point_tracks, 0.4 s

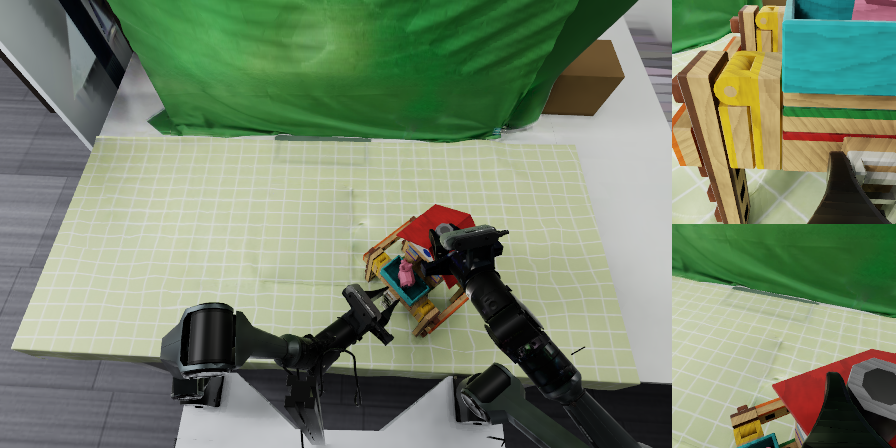R 199 18 743, -26 -57 78, 96 -25 13, 32. L 119 163 885, 75 -42 51, 63 69 -36, 31. Camera 977, 0 -46 -89
0: (477.4, 277.2, 0.650)
1: (430.1, 237.1, 0.740)
2: (456.0, 229.9, 0.747)
10: (350.1, 327.4, 0.824)
11: (397.8, 306.5, 0.876)
12: (382.2, 289.0, 0.894)

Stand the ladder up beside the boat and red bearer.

0: (480.9, 274.7, 0.650)
1: (442.5, 232.4, 0.743)
2: (452.5, 229.6, 0.745)
10: (350.1, 327.4, 0.824)
11: (393.0, 301.1, 0.882)
12: (386.9, 294.3, 0.889)
